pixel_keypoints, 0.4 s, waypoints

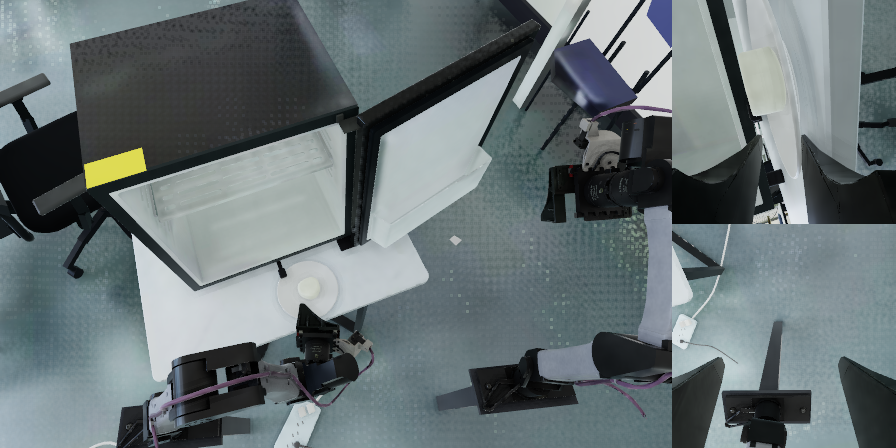R 452 -22 751, -5 -1 100, 100 -7 5, 87. L -77 217 954, 1 -70 71, -3 71 70, 29. Camera 965, 0 -47 -88

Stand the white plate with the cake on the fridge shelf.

R776481500 L467699501473638499472624506
